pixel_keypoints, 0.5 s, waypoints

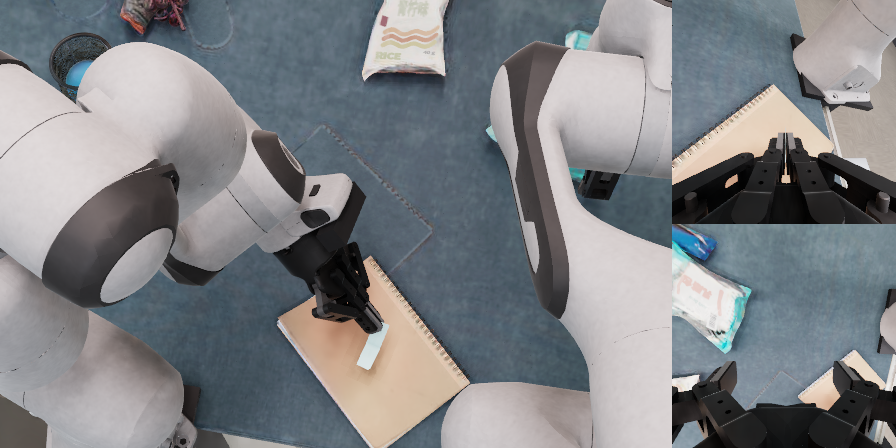R 271 -78 1151, 1 36 93, -12 93 -35, 85. L 40 115 1316, 58 72 39, -27 62 -74, 2. Camera 1358, 0 -35 -94

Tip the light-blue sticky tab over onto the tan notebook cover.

L479549516532658519535643516
